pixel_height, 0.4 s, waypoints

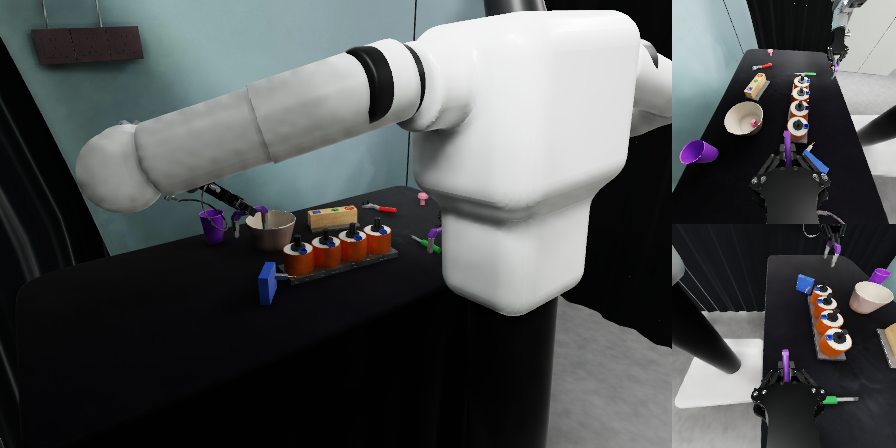R 242 421 976, -67 61 -42, -54 -2 84, 12. L -190 350 921, 59 64 49, 63 1 -78, 12. Camera 525, 0 39 92, 100 1 0

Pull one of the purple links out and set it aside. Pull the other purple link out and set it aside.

R445243068501500500488 L231229135501494501488
